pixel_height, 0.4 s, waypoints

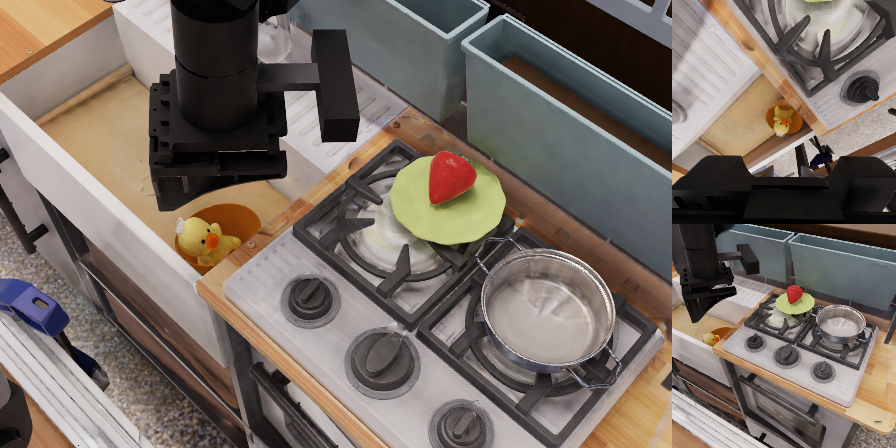R -139 549 411, -9 100 -2, 11 -1 -99, 41. Camera 598, 0 83 56, 100 0 0

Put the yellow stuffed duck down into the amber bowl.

done
